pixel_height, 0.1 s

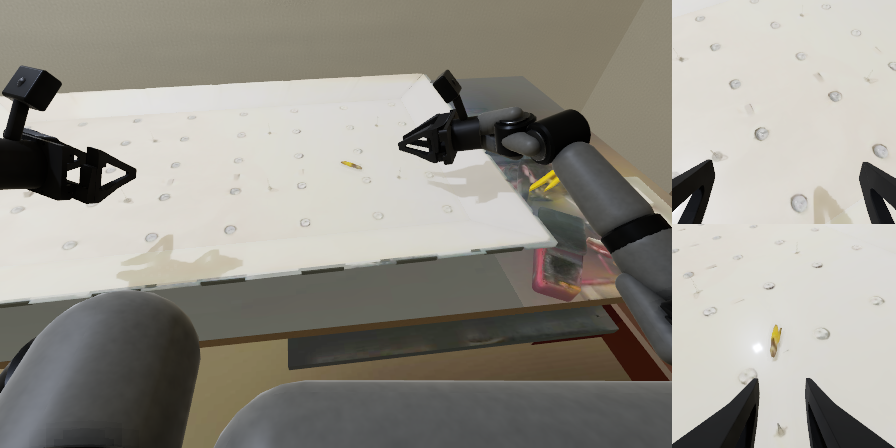R 137 351 560, -85 39 37, 43 7 90, 28. L -335 286 394, 31 57 76, 92 0 -38, 89. Base. Camera 544, 0 72 70, 100 0 0

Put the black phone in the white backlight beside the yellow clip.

R433144201509494518501 L104166258500500500499
